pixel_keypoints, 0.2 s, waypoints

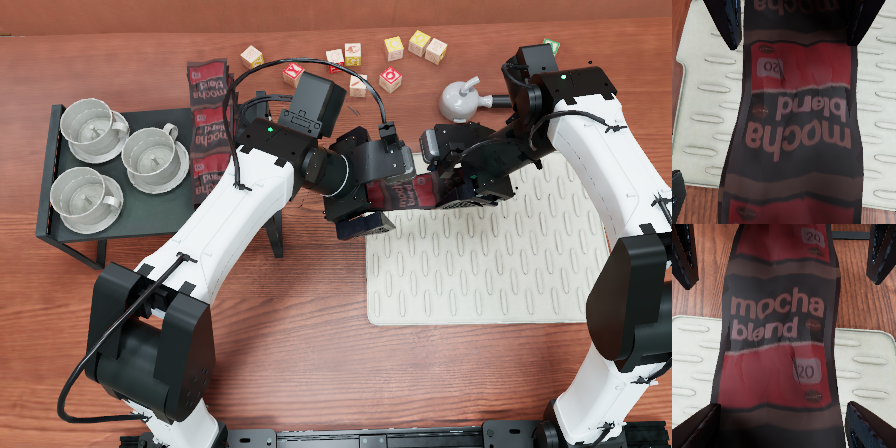R 154 -55 800, -60 35 71, -11 -93 36, 56. L 62 -43 797, 65 20 73, 12 92 -37, 100. Camera 895, -3 -35 -94

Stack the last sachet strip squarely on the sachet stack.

R675387500608459509603427491 L487422500548493509539419491
